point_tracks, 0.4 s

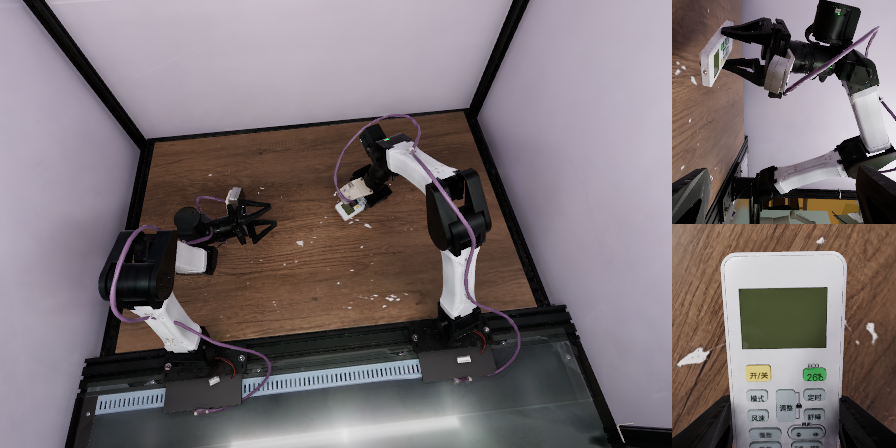R 75 -73 1007, -28 42 86, -58 -79 19, 53. L -168 -19 879, 96 -27 12, -3 -50 -87, 74. Camera 921, -2 -48 -88
0: (378.1, 176.2, 0.904)
1: (369.5, 208.5, 1.000)
2: (354.5, 188.7, 1.014)
10: (221.7, 229.2, 0.865)
11: (265.3, 206.3, 0.839)
12: (272.7, 225.5, 0.920)

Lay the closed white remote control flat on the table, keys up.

0: (382.1, 183.8, 0.933)
1: (374.0, 215.8, 1.020)
2: (366.9, 208.2, 1.033)
10: (221.7, 229.2, 0.865)
11: (265.3, 206.2, 0.838)
12: (272.7, 225.6, 0.921)
